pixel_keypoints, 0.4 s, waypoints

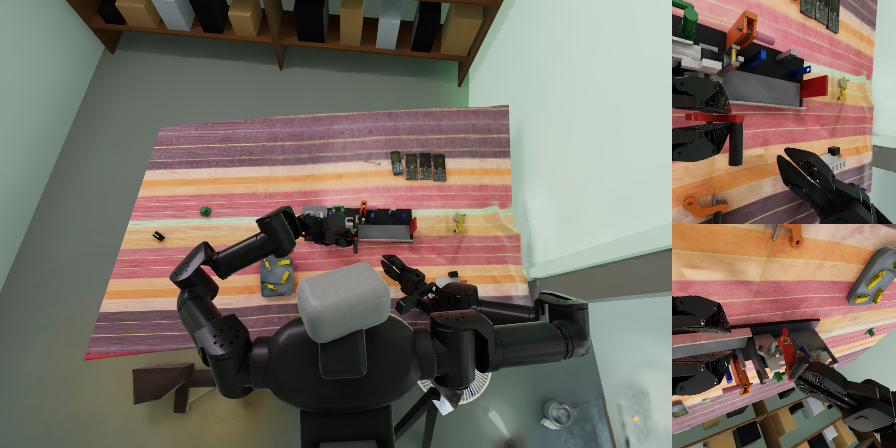R 176 130 1182, -60 -49 63, 13 -84 -54, 20. L 57 57 1174, 69 22 68, 0 95 -31, 8. Camera 1286, -2 -30 -96

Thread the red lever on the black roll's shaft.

R572583500547561502549545497 L493513508516527510517520507
